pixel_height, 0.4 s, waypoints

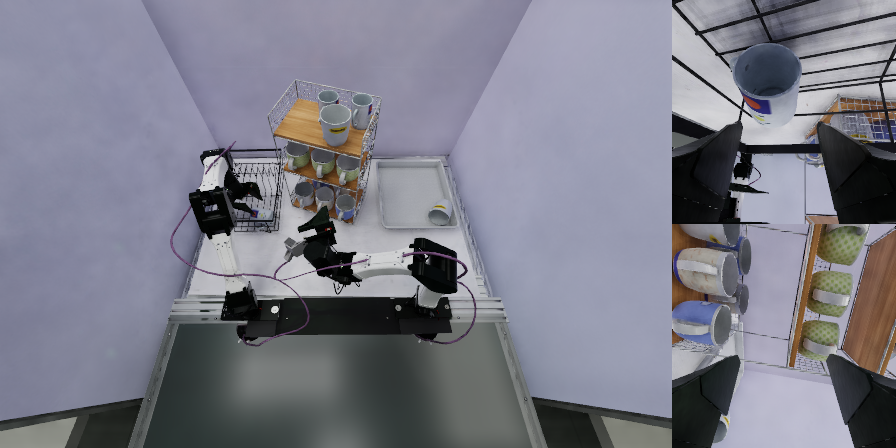R -45 724 436, -23 13 96, -15 -98 10, 91. L -343 849 578, 23 97 -12, 29 5 96, 72. Camera 956, -1 87 50, 100 1 0

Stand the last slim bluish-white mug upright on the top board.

R325219231500501500501 L255208107493498498499
